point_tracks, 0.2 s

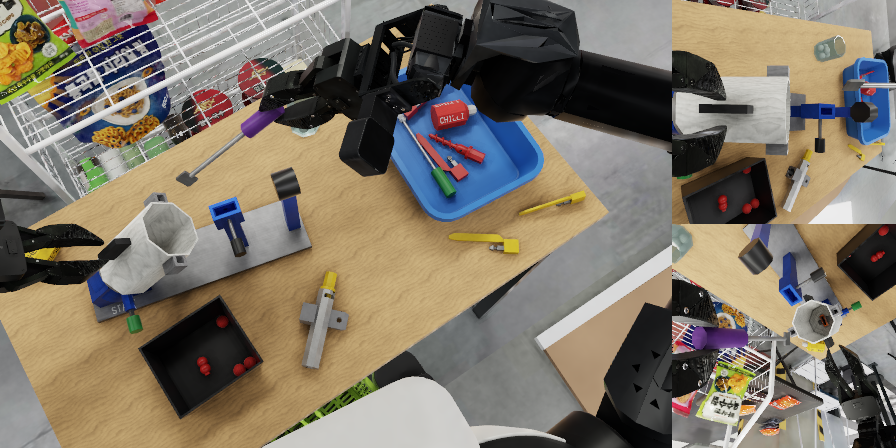R -82 -146 833, -73 13 67, -65 -41 -64, 22. L -345 41 934, 67 -1 74, 36 88 -32, 26. Camera 1077, 0 -34 -94
0: (341.0, 85.8, 0.753)
1: (284.0, 119.4, 0.846)
2: (260.9, 102.6, 0.820)
10: (11.8, 255.9, 0.845)
11: (102.0, 266.7, 0.927)
12: (94.4, 238.3, 0.941)

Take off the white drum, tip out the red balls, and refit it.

0: (383.0, 81.3, 0.735)
1: (314.6, 106.6, 0.823)
2: (305.9, 94.4, 0.813)
10: (-4.0, 259.5, 0.821)
11: (90.4, 270.3, 0.902)
12: (82.5, 240.2, 0.917)
